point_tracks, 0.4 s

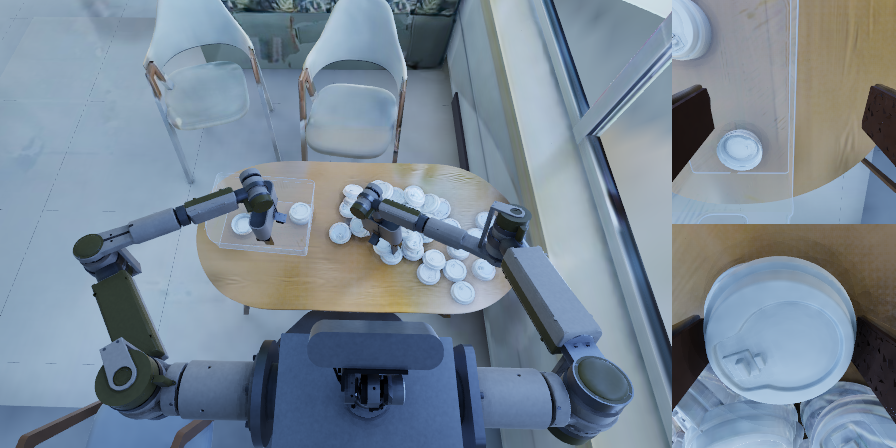R 169 71 1317, 21 55 81, -73 -46 50, 79. L -200 15 1184, 2 43 90, -10 90 -42, 84. Camera 1268, -1 -43 -90
0: (380.8, 225.3, 1.220)
1: (396.1, 251.4, 1.292)
2: (373.5, 237.5, 1.342)
10: (264.6, 211.3, 1.075)
11: (269.0, 244.2, 1.161)
12: (274.7, 214.1, 1.206)

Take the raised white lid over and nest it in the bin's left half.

0: (380.2, 223.3, 1.198)
1: (389.8, 247.0, 1.281)
2: (376.2, 238.7, 1.309)
10: (267.7, 212.2, 1.074)
11: (277.6, 245.1, 1.159)
12: (282.6, 214.7, 1.202)
